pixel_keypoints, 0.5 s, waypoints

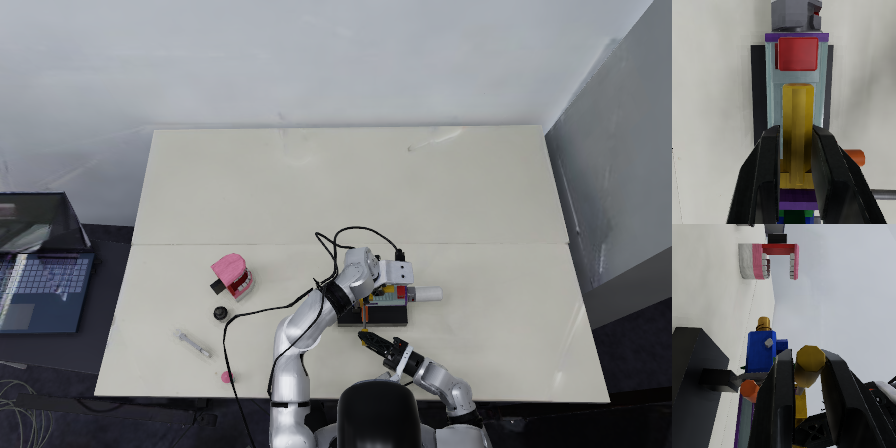R 59 241 996, -86 -41 31, -9 -47 -88, 14. L 98 147 1043, 33 43 84, 0 89 -46, 16. Camera 1138, -1 -45 -89

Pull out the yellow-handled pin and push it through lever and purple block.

R576704508526664501526661513 L529570500544604503543591497
